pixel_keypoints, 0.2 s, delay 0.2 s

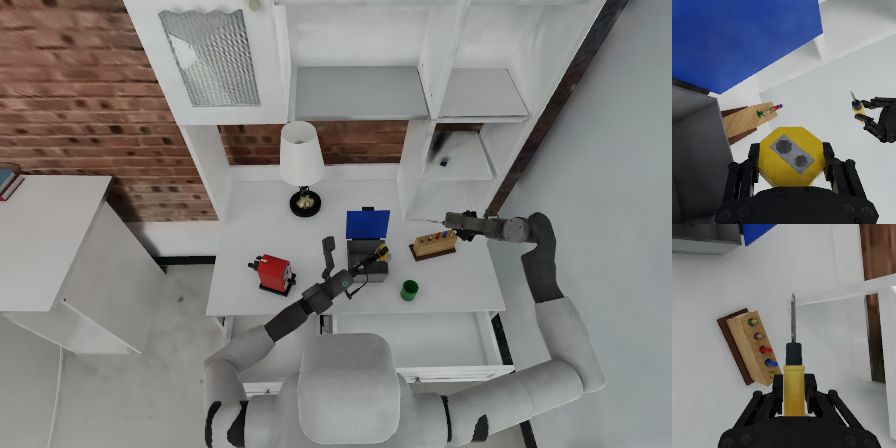R 368 2 1136, -34 -7 94, 12 -99 -3, 20. L 143 91 1198, 77 -50 40, 31 -27 -91, 54. Camera 1195, 1 -57 -82

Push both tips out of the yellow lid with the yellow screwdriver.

R647505500618506500620496500 L514571497548547513541546482
